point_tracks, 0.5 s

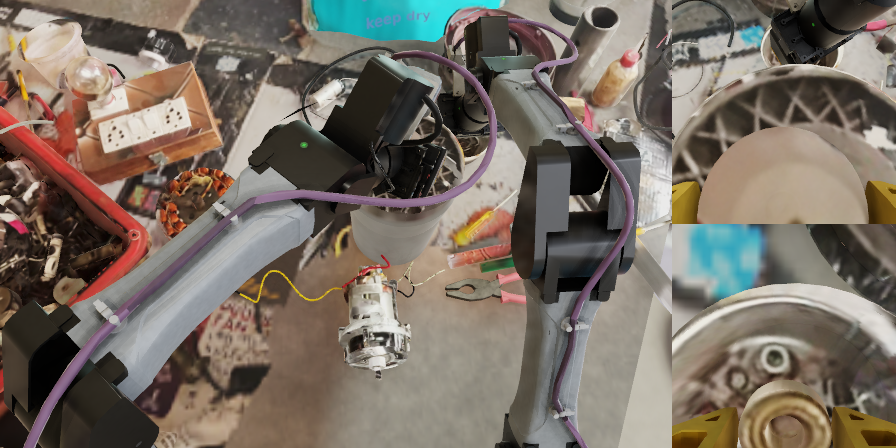R 201 -166 907, -6 5 100, 100 -7 6, 37. L 75 -94 658, 36 -24 90, 87 44 -23, 68. Camera 784, -2 -44 -90
0: (478.5, 106.4, 0.788)
1: (439.1, 126.3, 0.906)
2: (472.3, 124.2, 0.909)
10: (367.3, 159.5, 0.550)
11: (430.3, 161.6, 0.648)
12: (365.3, 132.2, 0.668)

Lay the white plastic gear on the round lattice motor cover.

0: (477.7, 103.6, 0.788)
1: (444.4, 122.2, 0.907)
2: (468.5, 120.6, 0.908)
10: (373.5, 158.8, 0.553)
11: (431.3, 157.7, 0.652)
12: (377.9, 133.0, 0.669)
